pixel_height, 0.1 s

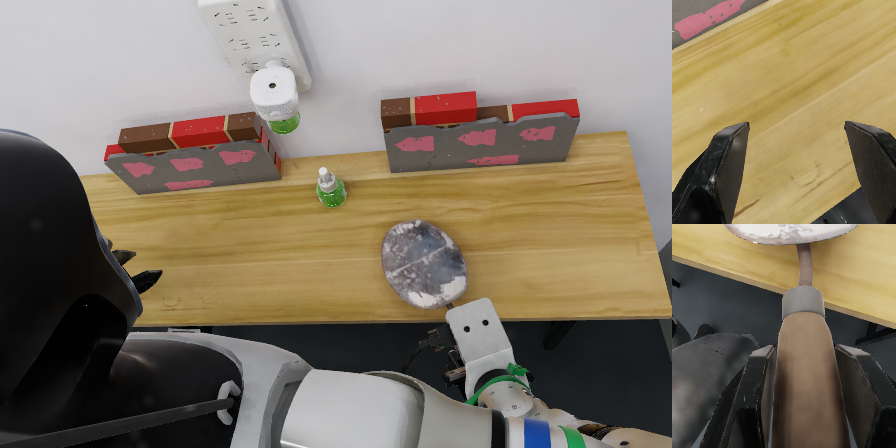R 37 646 142, -19 79 58, 96 1 29, 31. L -413 623 281, 41 67 62, 83 0 -55, 55. Camera 717, -17 88 45, 98 20 0

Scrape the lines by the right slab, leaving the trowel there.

R482364058499517498469 L142265094500500500501
